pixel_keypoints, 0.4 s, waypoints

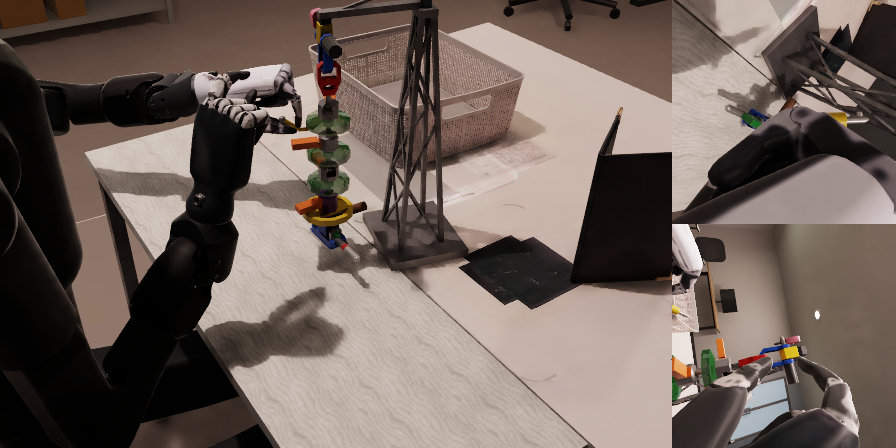R -107 -172 896, 48 -75 45, -18 -59 -79, 24, tips 6 96 170, 8 142 179, -12 101 122, -23 102 121, -37 101 123. L -60 -149 1123, 60 80 -7, 69 -55 -46, 4, tips 29 117 161, 30 148 164, 30 111 106, 50 114 101, 65 118 97. Camera 683, -1 -82 -58

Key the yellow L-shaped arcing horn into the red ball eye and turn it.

R360395500420315503408269497t500501500m500500500 L392272498440330458432345453t500500500i500500500m500500500
